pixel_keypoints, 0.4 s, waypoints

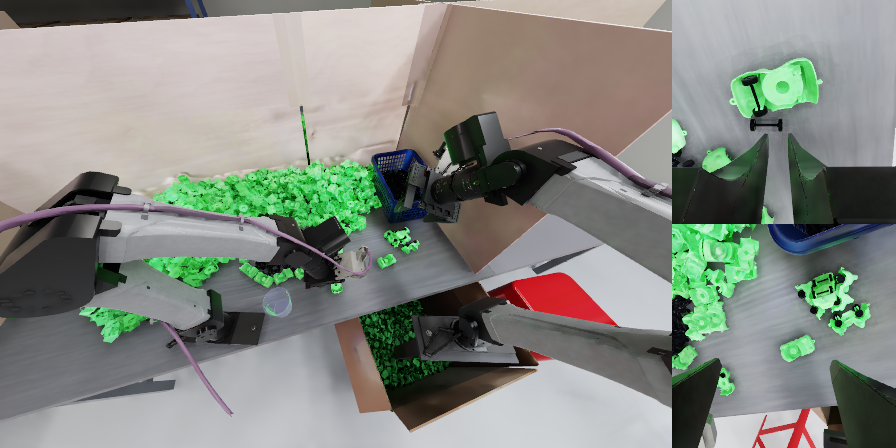R 199 -31 486, -21 5 98, 94 28 19, 87. L -40 168 545, 35 55 76, 4 80 -60, 15. Camera 569, -2 -61 -79

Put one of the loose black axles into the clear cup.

R613472500557472498595492501 L467568531486597531486583521
